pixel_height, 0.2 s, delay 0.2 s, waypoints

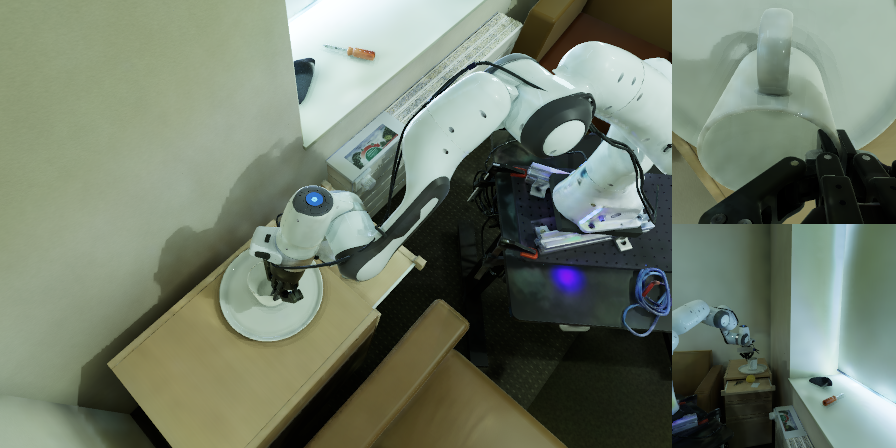R -138 978 311, -28 94 -20, 58 0 -81, 7. Camera 1266, 0 89 45, 100 0 0

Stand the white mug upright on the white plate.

R280289311500500499528
